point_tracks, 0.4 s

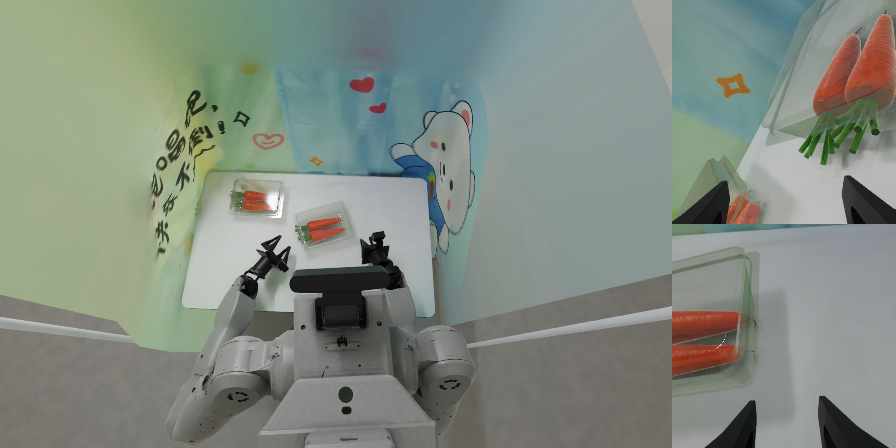R 117 65 1318, -33 -57 75, 94 -16 29, 34. L -202 74 1313, 57 -71 42, 44 69 57, 61. Camera 1343, 0 -35 -94
0: (379.4, 260.9, 1.228)
1: (359.7, 241.9, 1.310)
2: (372.6, 239.5, 1.326)
10: (262.9, 266.8, 1.263)
11: (289.0, 250.0, 1.336)
12: (277.9, 236.1, 1.290)

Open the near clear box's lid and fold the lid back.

0: (375.2, 260.8, 1.227)
1: (354.8, 242.8, 1.309)
2: (367.0, 240.2, 1.326)
10: (264.3, 265.2, 1.278)
11: (290.7, 249.4, 1.349)
12: (283.6, 237.3, 1.291)
